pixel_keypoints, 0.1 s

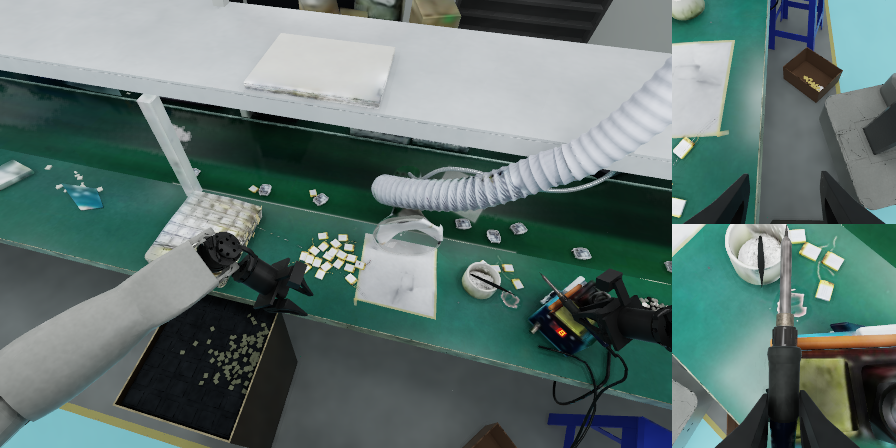R 534 198 721, -29 10 95, 87 -39 30, 19. L -66 166 701, 71 55 43, -26 78 -57, 43. Base. Camera 860, 1 -59 -80

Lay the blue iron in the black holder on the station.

R808650505740639507749632502 L423576500464640497475595502
